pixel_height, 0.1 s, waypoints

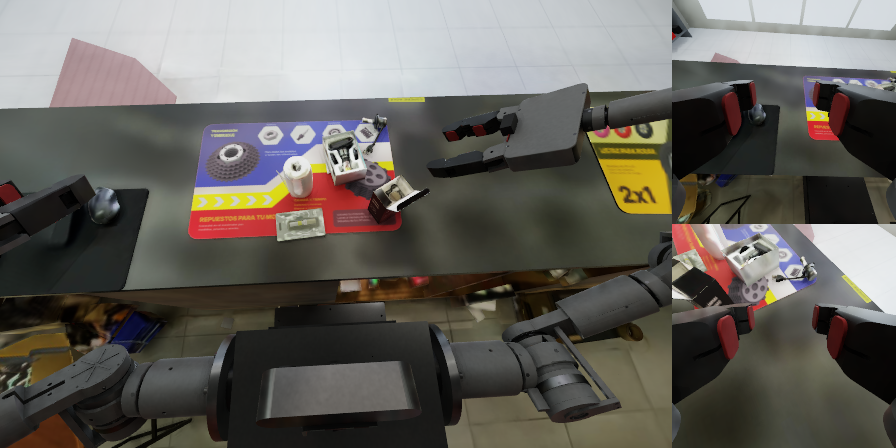R 304 600 446, -60 74 31, 45 0 89, 106. L -507 431 225, -3 60 80, 100 0 4, 106. Base. Camera 704, 2 93 36, 100 -2 0

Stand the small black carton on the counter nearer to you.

R446161110501471503499 L044190273500500500500 B500500500
